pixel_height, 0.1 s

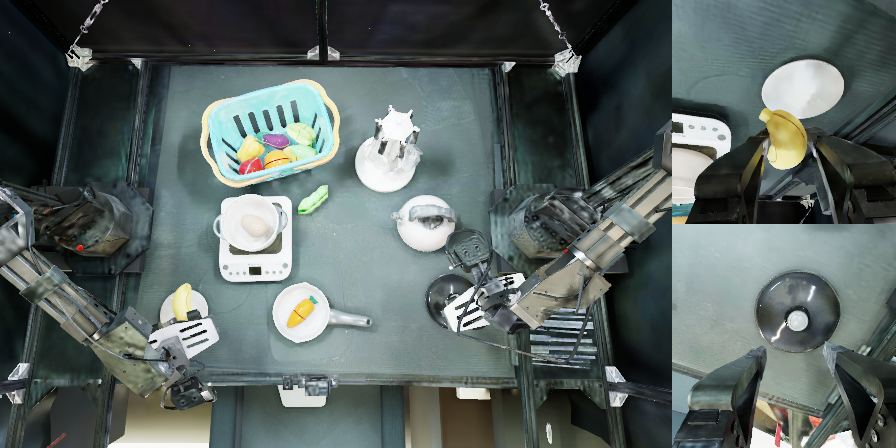R 255 801 41, -7 99 12, 92 2 39, 50. L -283 826 10, -13 93 34, -93 0 -36, 30. Camera 908, 1 97 23, 100 -1 0

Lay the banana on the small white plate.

R465302092505494500501 L181320075501497500470
